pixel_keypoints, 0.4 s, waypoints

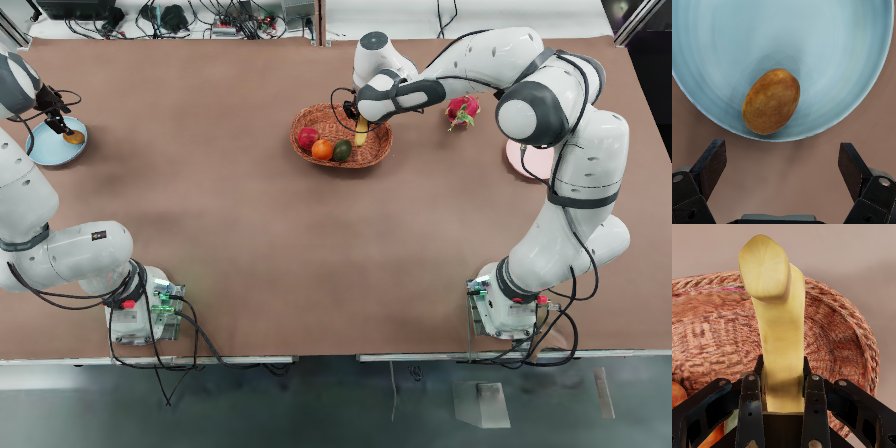R 90 -329 1224, 0 35 94, 97 22 -8, 33. L -883 -336 1224, 1 34 94, -37 -87 32, 85. Camera 1101, 1 -37 -93

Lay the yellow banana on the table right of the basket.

R565297496567336490573336487 L261315479282336480284370479
